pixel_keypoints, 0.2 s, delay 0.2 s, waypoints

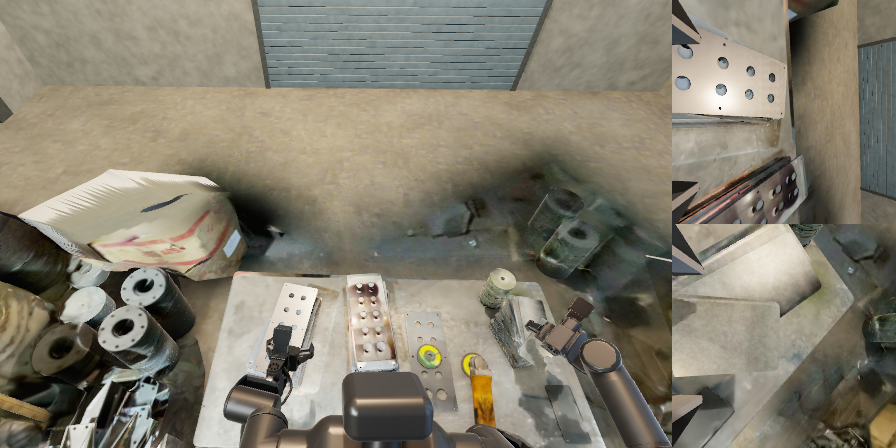R 657 364 1078, 31 36 88, 69 56 -46, 98. L -134 373 1112, 15 -21 97, 99 12 -13, 107. Camera 1264, 0 -65 -76

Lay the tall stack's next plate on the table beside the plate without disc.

R715670528688653526726696523
